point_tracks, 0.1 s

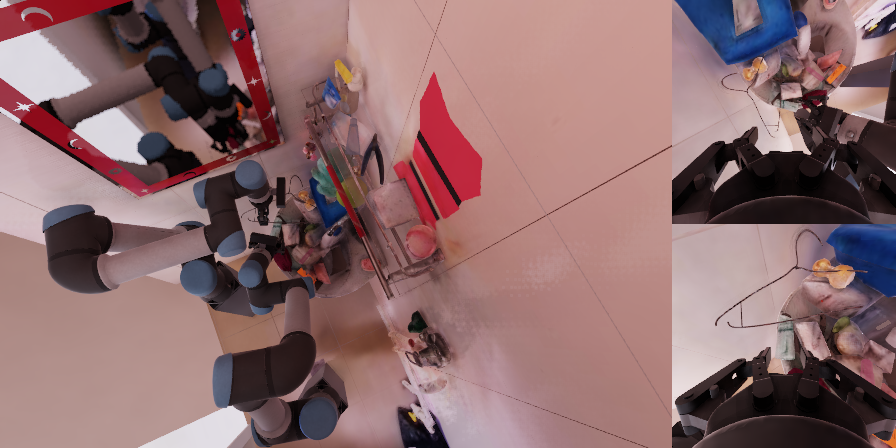R -248 61 1466, 9 -35 93, 98 19 -2, 47. L -234 -53 1277, -3 28 96, 3 96 -28, 85. Camera 1527, 0 -27 -96
0: (263.8, 252.9, 1.355)
1: (263.5, 238.1, 1.467)
2: (280.4, 241.4, 1.466)
10: (260.6, 195.7, 1.162)
11: (266.1, 223.1, 1.262)
12: (266.8, 193.5, 1.291)

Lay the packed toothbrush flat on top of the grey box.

0: (264.2, 252.9, 1.375)
1: (264.2, 238.2, 1.487)
2: (280.8, 241.7, 1.486)
10: (260.6, 195.7, 1.162)
11: (266.1, 223.1, 1.263)
12: (266.8, 193.5, 1.292)
